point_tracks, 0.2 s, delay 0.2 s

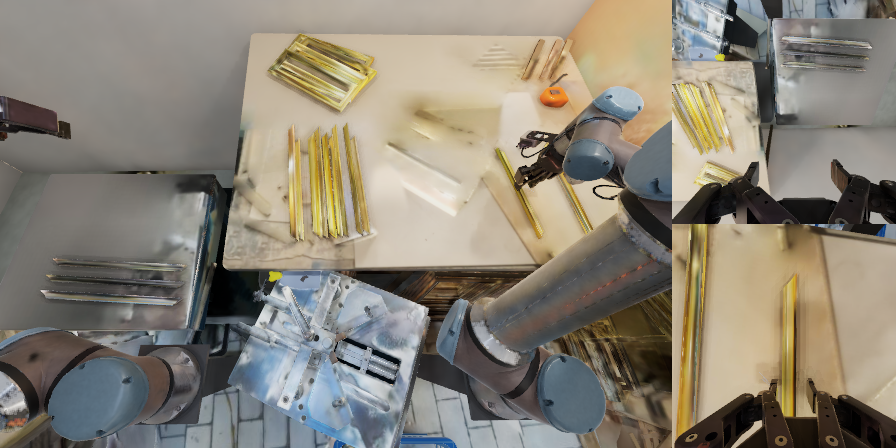R 564 -119 850, -1 40 92, -99 15 -8, 39. L -445 -137 423, -2 -6 100, -100 1 -2, 88. Camera 764, 1 -40 -92
0: (553.4, 160.0, 0.740)
1: (534.2, 182.8, 0.852)
2: (515.6, 185.6, 0.848)
10: (-79.0, 102.6, 0.304)
11: (0.2, 131.8, 0.423)
12: (73.7, 131.7, 0.424)

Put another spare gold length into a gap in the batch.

0: (549.8, 164.4, 0.757)
1: (525.4, 187.1, 0.868)
2: (519.1, 188.0, 0.867)
